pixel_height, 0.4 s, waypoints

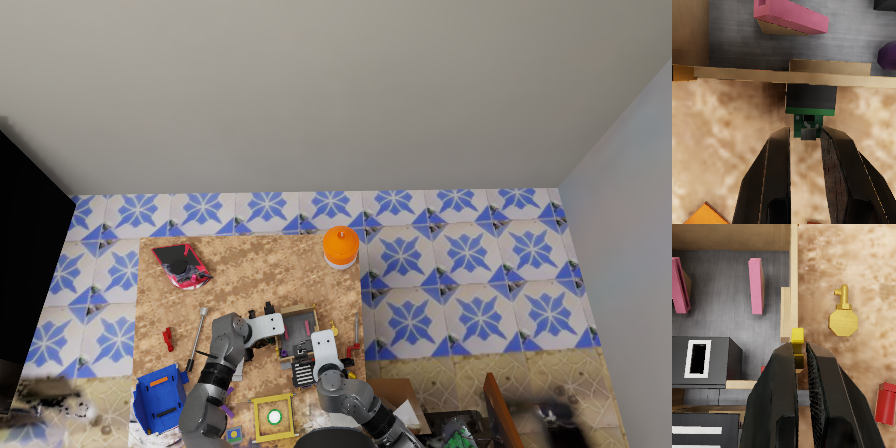R -16 1086 222, -15 70 70, 98 0 21, 5. L -150 1120 239, 32 94 7, 25 -2 -97, 13. Camera 1146, 1 90 44, 100 -2 0

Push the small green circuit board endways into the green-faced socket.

R321345060499499500495 L270339028500500498487
